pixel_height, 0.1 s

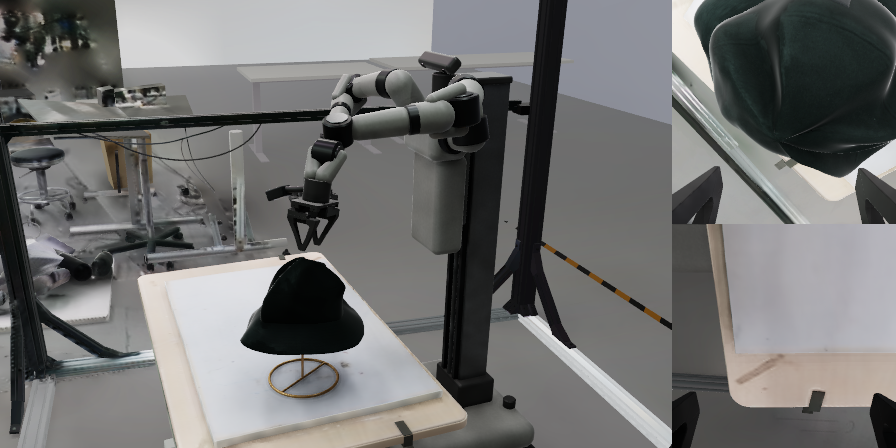R -69 698 1978, -2 100 -1, -94 -2 -34, 89. L -54 536 1356, -13 98 -15, 41 19 89, 69. Camera 891, 0 34 94, 100 0 0

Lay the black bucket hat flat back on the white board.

L305251337500501503501
